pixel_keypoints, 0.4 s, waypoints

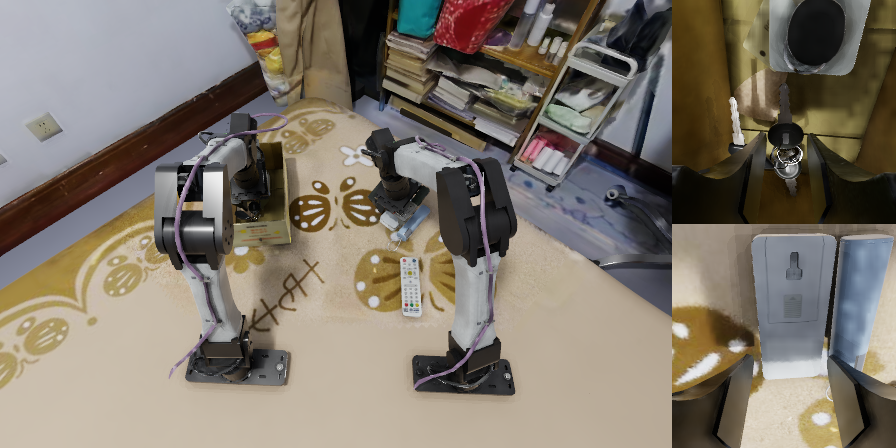R 145 -25 985, 25 32 92, 73 56 -39, 61. L -207 -50 966, -7 25 96, 99 -12 11, 34. Camera 846, 1 -55 -83

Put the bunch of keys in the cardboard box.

R551464512543474512570503511 L413452519423472516415473520
